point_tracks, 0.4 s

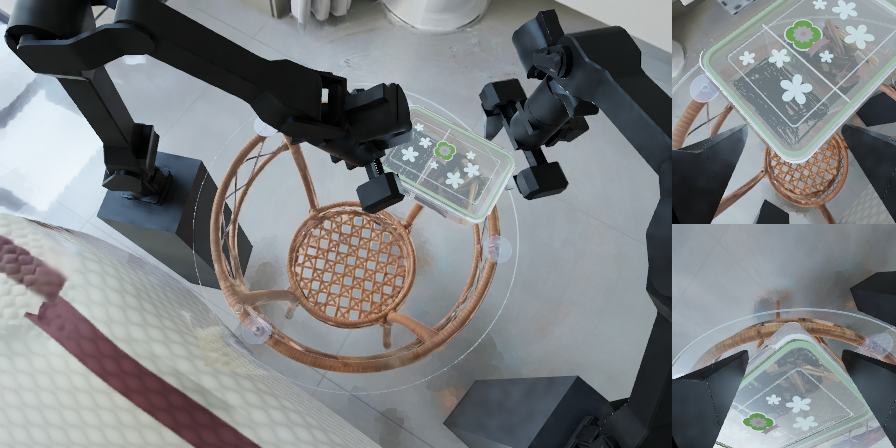R 263 -101 733, -10 36 93, 26 91 -32, 86. L 81 -100 738, 53 14 84, 26 91 -31, 86. Camera 721, 0 -33 -94
0: (538.6, 118.2, 0.622)
1: (488.0, 133.2, 0.750)
2: (512.6, 190.3, 0.716)
10: (348.6, 140.7, 0.637)
11: (396.2, 191.4, 0.721)
12: (376.6, 134.3, 0.755)

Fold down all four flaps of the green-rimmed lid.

0: (550.6, 111.7, 0.625)
1: (498.7, 127.8, 0.753)
2: (525.7, 184.1, 0.719)
10: (363.8, 139.4, 0.637)
11: (410.3, 188.7, 0.722)
12: (388.1, 132.5, 0.755)
